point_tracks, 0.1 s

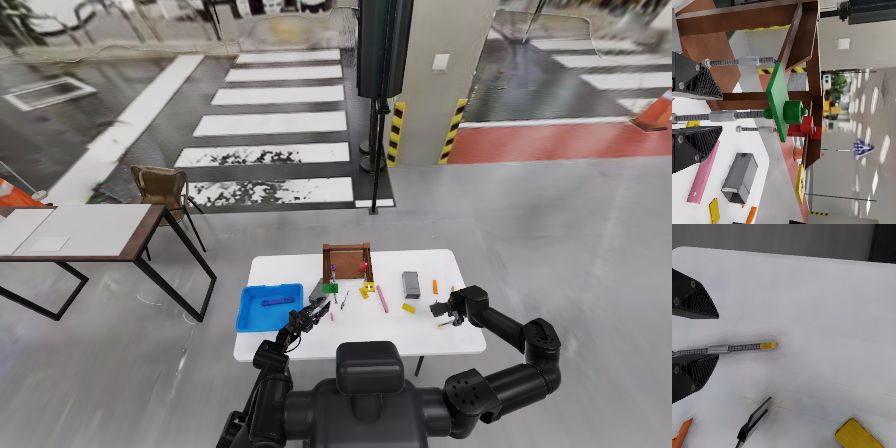R 548 445 1275, 16 62 77, -20 -74 64, 32. L -45 355 1242, 69 -47 55, 72 51 -47, 23. Camera 1376, -3 -65 -76
0: (457.9, 309.4, 1.183)
1: (456.0, 324.6, 1.258)
2: (450.7, 313.9, 1.291)
10: (306.4, 319.4, 1.177)
11: (329.5, 305.0, 1.232)
12: (322.8, 298.8, 1.253)

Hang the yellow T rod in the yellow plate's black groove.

0: (458.1, 309.0, 1.200)
1: (457.3, 324.2, 1.273)
2: (451.5, 313.5, 1.308)
10: (306.4, 319.3, 1.177)
11: (329.6, 305.0, 1.232)
12: (322.8, 298.8, 1.253)
